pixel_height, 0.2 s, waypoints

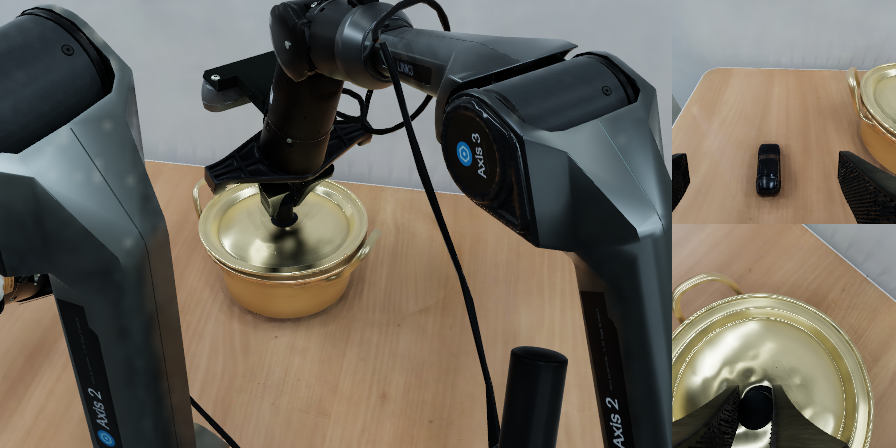R -54 485 665, -19 93 33, 86 -1 52, 22. L -252 483 588, 14 48 86, 99 -2 -15, 99. Camera 590, 0 62 79, 100 0 0

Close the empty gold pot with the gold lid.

R281195106500500500534 L059244107500500500501
